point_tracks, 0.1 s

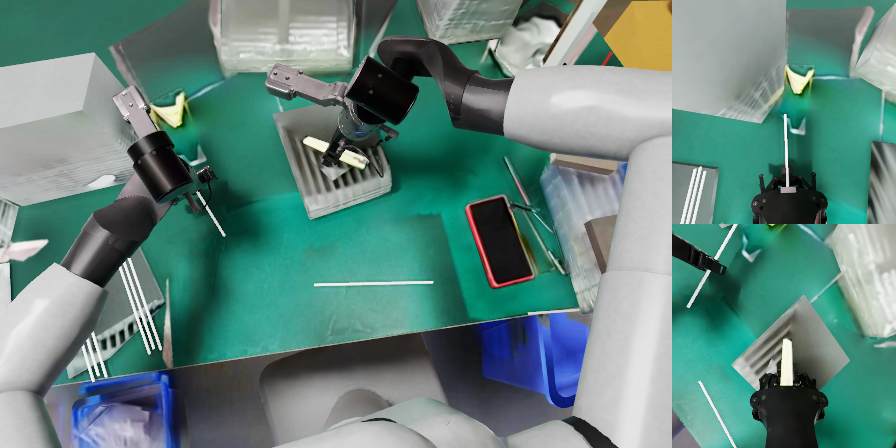R -7 -137 844, -26 13 96, 42 -88 23, 20. L -267 -67 884, -13 2 99, 83 -54 12, 4. Camera 860, -5 -28 -96
0: (351.9, 126.5, 0.729)
1: (327.5, 157.5, 0.839)
2: (336.9, 138.9, 0.848)
10: (182.6, 181.6, 0.765)
11: (200.4, 185.2, 0.885)
12: (189.3, 192.0, 0.882)

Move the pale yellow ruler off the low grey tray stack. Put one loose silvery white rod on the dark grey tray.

0: (355.6, 131.1, 0.727)
1: (332.0, 159.2, 0.839)
2: (338.2, 146.0, 0.845)
10: (181.1, 190.8, 0.761)
11: (198.8, 193.6, 0.882)
12: (189.6, 199.2, 0.879)
